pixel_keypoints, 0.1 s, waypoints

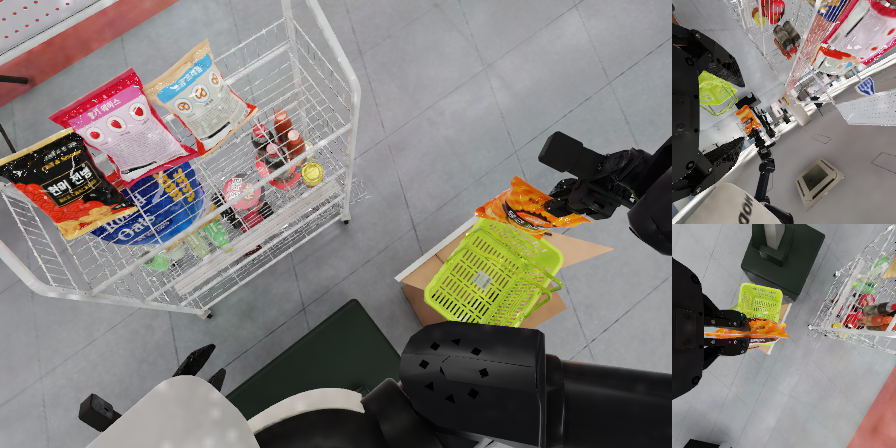R 415 -45 855, -5 7 100, 48 -87 9, 10. L -200 226 792, 64 -76 13, 42 20 -88, 94. Camera 936, 0 -22 -97

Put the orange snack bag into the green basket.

R780466516737485515743472513
